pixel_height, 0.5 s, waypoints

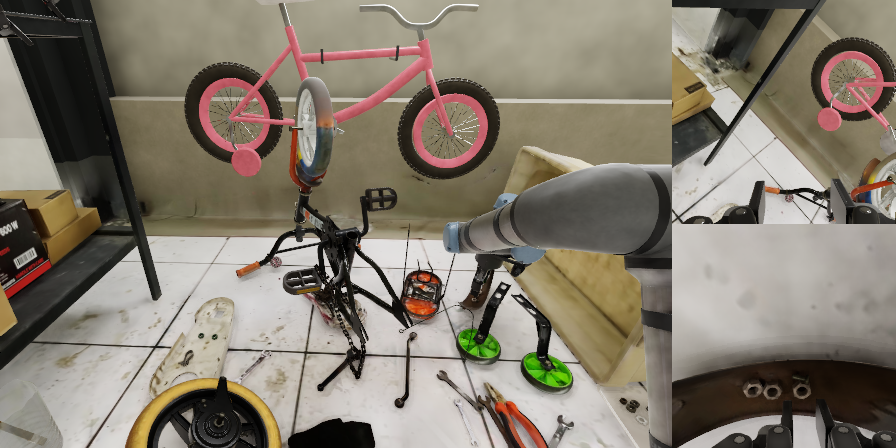R 430 660 852, -8 99 12, -59 5 -81, 19. L -384 -31 515, -18 55 82, 69 -52 50, 48. Camera 705, 0 45 89, 100 0 0

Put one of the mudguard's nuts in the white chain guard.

R476292039500500500501
